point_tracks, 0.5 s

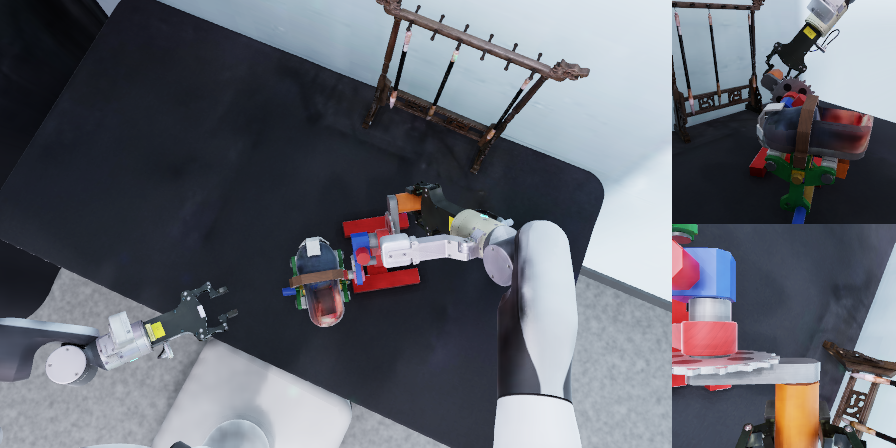R 139 -40 879, -43 -33 84, -12 -90 -42, 32. L -198 141 883, 88 -34 32, 43 87 -23, 37. Camera 1029, 0 -24 -97
0: (458.2, 223.7, 0.778)
1: (415.5, 214.6, 0.890)
2: (413.9, 187.7, 0.868)
10: (156.8, 331.4, 0.844)
11: (230.3, 318.0, 0.876)
12: (218.3, 289.0, 0.889)

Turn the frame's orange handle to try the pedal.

0: (449.1, 229.5, 0.832)
1: (409.8, 214.0, 0.938)
2: (409.1, 204.2, 0.930)
10: (156.9, 331.5, 0.844)
11: (230.5, 318.4, 0.876)
12: (218.3, 288.6, 0.889)
